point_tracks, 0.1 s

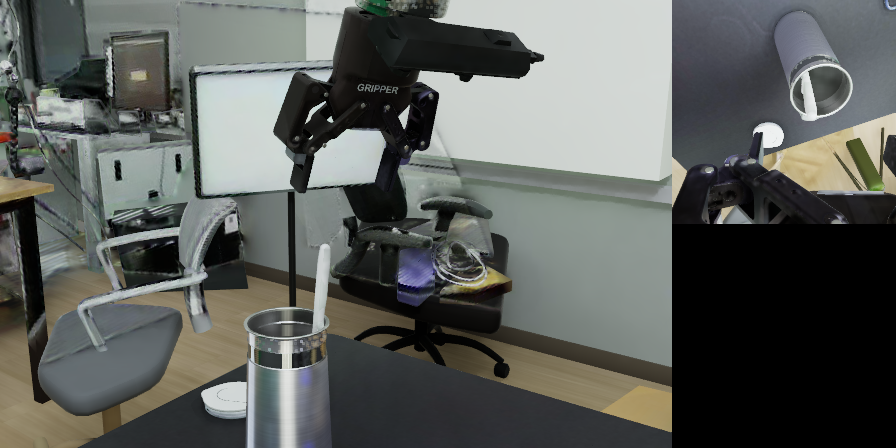R 5 -29 701, -24 88 42, -84 3 -54, 90. Camera 513, 0 -97 -25
0: (375.7, 67.0, 0.650)
1: (390.1, 192.0, 0.730)
2: (289.3, 192.6, 0.671)

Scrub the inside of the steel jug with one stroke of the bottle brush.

0: (374.8, 72.0, 0.652)
1: (389.9, 196.4, 0.732)
2: (288.8, 197.5, 0.672)
